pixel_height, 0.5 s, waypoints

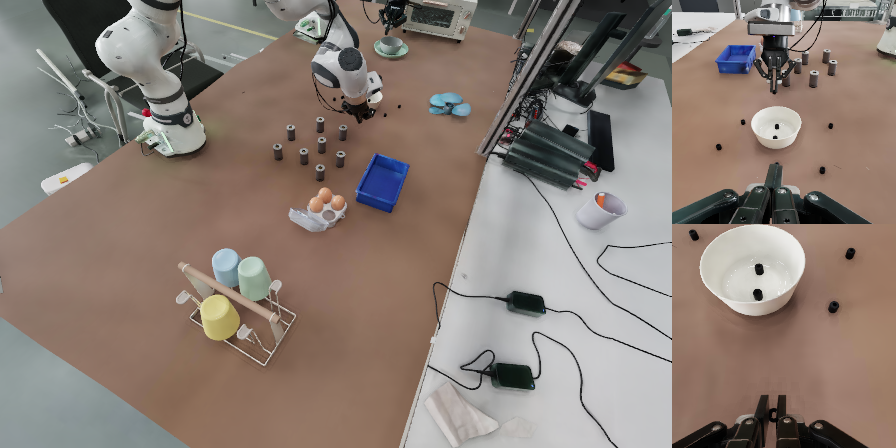R 138 728 1029, 22 86 47, 91 -1 -41, 11. L 254 568 1425, -32 50 -81, -93 0 37, 0. Camera 769, 5 82 58, 100 -6 0

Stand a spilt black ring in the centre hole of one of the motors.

R350109113498500503489 L387031201500500500501
